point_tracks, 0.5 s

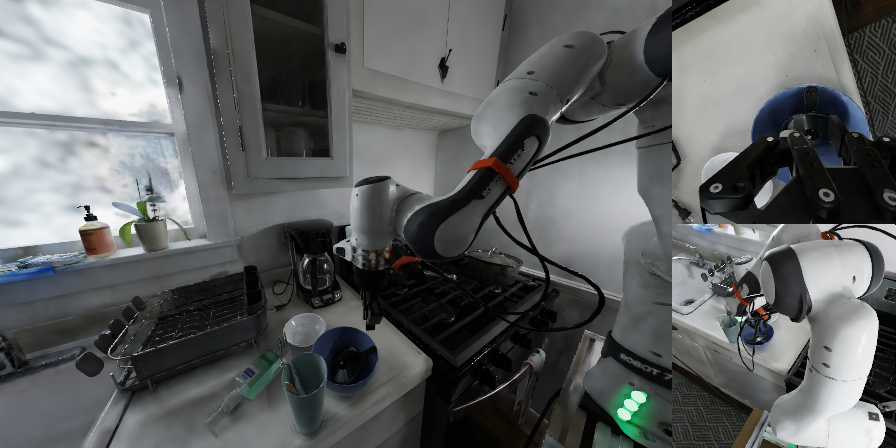R 83 241 471, 4 94 33, 7 33 -94, 29. Camera 495, -3 -97 -22
0: (370.0, 279.6, 0.431)
1: (366.9, 312.6, 0.494)
2: (371.4, 328.4, 0.448)

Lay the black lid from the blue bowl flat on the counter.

0: (360.4, 288.9, 0.442)
1: (364.3, 322.3, 0.497)
2: (370.6, 337.5, 0.450)
